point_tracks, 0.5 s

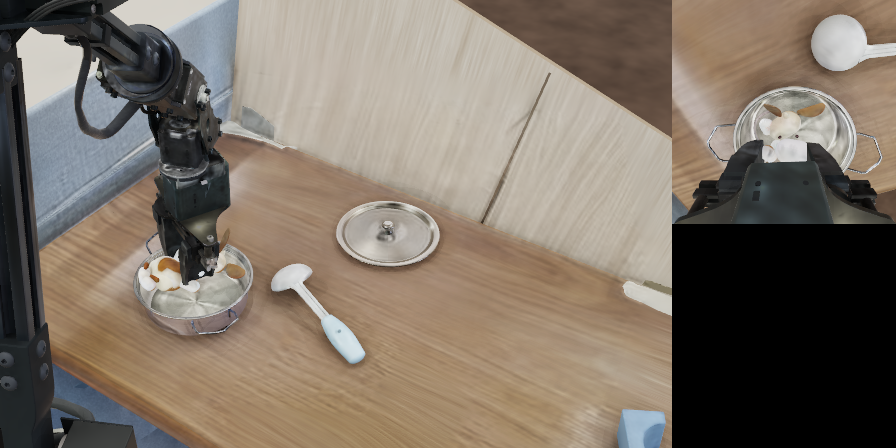R -128 28 798, -5 76 64, 53 57 -63, 33. Camera 570, 0 -78 -63
0: (177.9, 141.4, 0.721)
1: (173.7, 239.0, 0.815)
2: (200.0, 275.2, 0.782)

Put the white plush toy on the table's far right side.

0: (167.1, 103.2, 0.710)
1: (177.4, 219.8, 0.792)
2: (187.7, 232.4, 0.778)
